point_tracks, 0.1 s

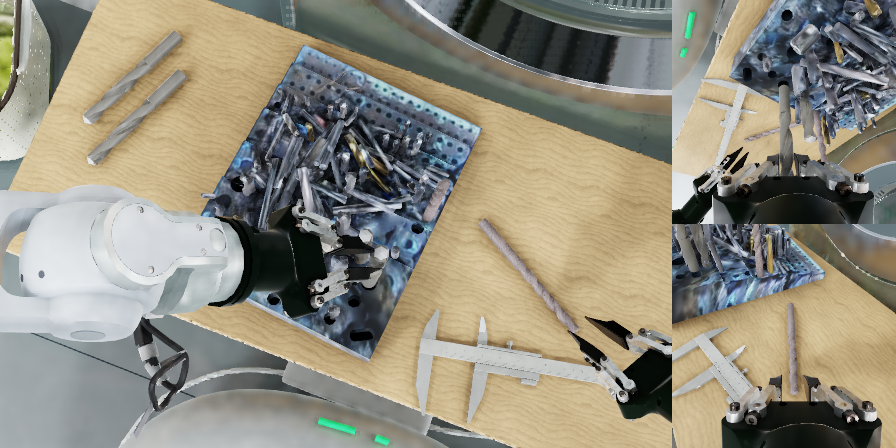R 265 113 923, -45 -38 81, 78 -61 14, 23. L 33 34 798, 66 3 75, -21 -95 22, 16. Camera 1221, 0 -21 -98
0: (669.9, 390.2, 0.826)
1: (569.5, 342.4, 0.920)
2: (599.1, 317.2, 0.926)
10: (279.6, 261.3, 0.708)
11: (367.9, 242.2, 0.801)
12: (376.1, 279.5, 0.794)

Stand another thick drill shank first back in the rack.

0: (671.8, 389.2, 0.826)
1: (571.1, 341.2, 0.919)
2: (601.6, 315.5, 0.926)
10: (279.5, 261.1, 0.708)
11: (369.7, 250.2, 0.800)
12: (374.3, 271.1, 0.796)
